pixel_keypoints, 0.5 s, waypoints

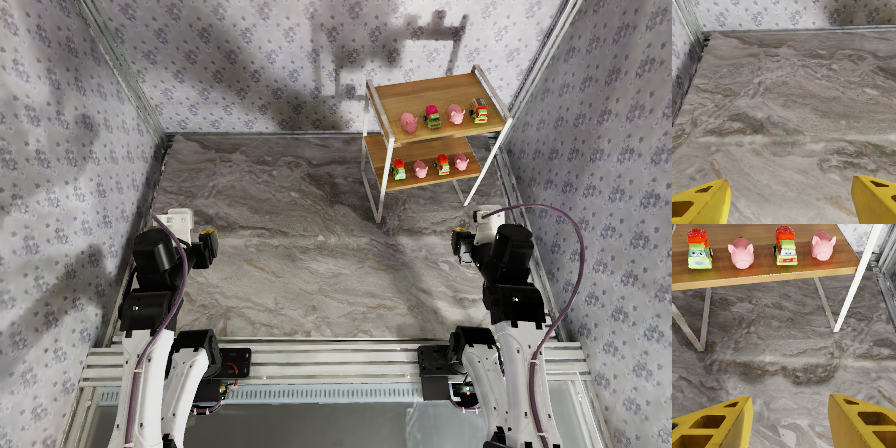R 302 18 834, -4 -49 87, 100 -6 1, 38. L -317 24 823, -4 -50 87, 100 -3 3, 59. Camera 959, 0 -51 -86

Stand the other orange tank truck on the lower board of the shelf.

R655559492622513492645511493 L341564500379515500339517500
